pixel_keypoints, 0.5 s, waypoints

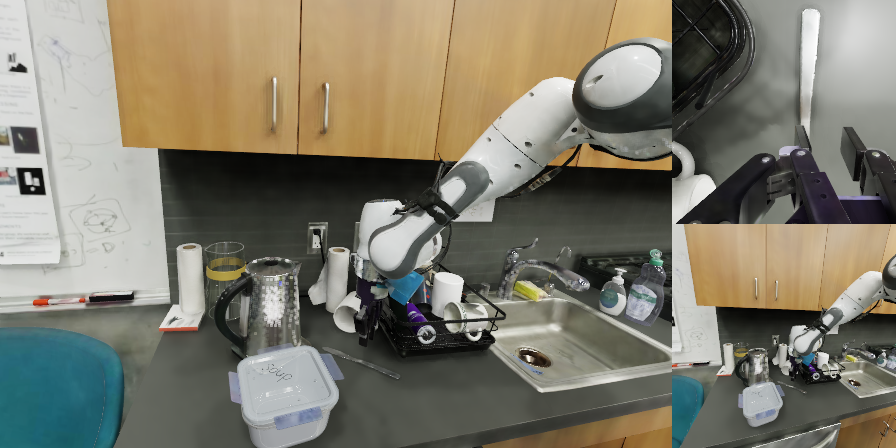R 75 278 795, -7 97 23, -48 17 -86, 28. Camera 670, 6 -96 -26

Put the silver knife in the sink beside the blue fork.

R532639525532697522525710532
